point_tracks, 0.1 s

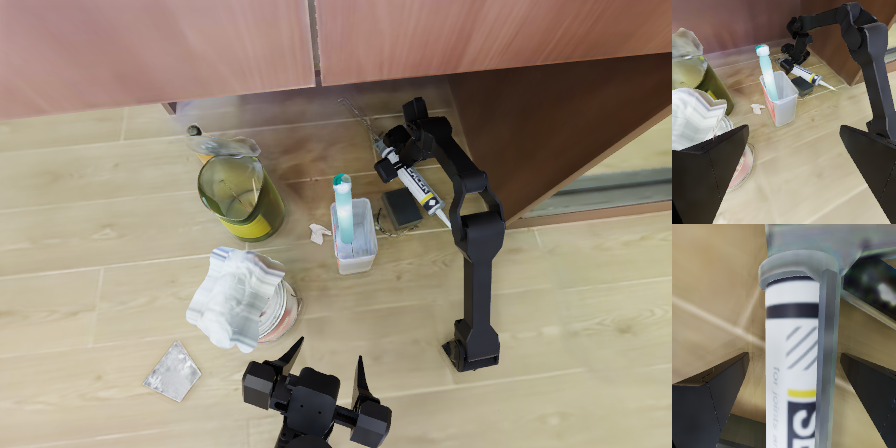R 187 -171 926, -13 14 98, 84 -51 19, 84. L -10 190 453, 25 -53 81, 96 27 -11, 85. Camera 828, -1 -35 -94
0: (414.0, 151.6, 0.809)
1: (384.7, 174.9, 0.917)
2: (412.6, 158.3, 0.936)
10: (301.2, 446.1, 0.355)
11: (363.7, 366.3, 0.447)
12: (295.2, 343.5, 0.459)

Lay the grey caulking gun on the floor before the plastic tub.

0: (414.5, 151.3, 0.806)
1: (391.1, 171.0, 0.918)
2: (407.1, 161.4, 0.929)
10: (301.3, 446.0, 0.355)
11: (364.3, 366.4, 0.447)
12: (294.8, 343.3, 0.459)
